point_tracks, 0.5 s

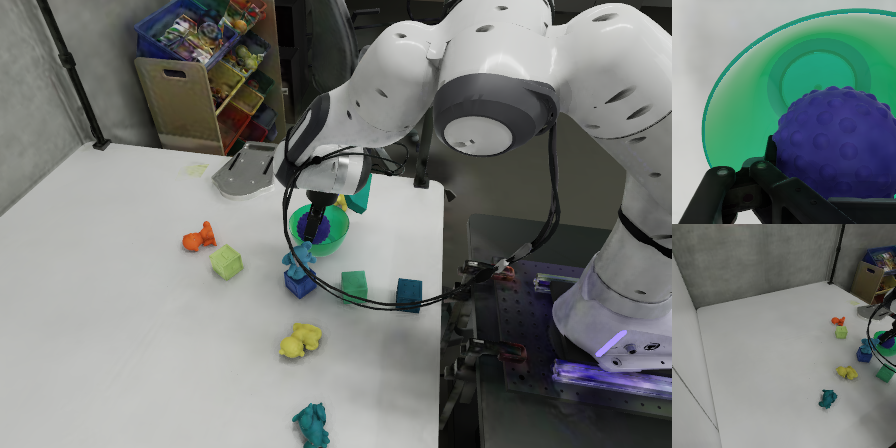R -60 14 1066, -23 68 69, -18 67 -72, 80. Camera 813, 0 -72 -70
0: (322.1, 194.5, 0.983)
1: (316.3, 216.4, 1.102)
2: (307.5, 243.4, 1.030)

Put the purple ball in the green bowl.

0: (320.6, 200.5, 1.001)
1: (313.3, 225.8, 1.106)
2: (308.2, 242.1, 1.064)
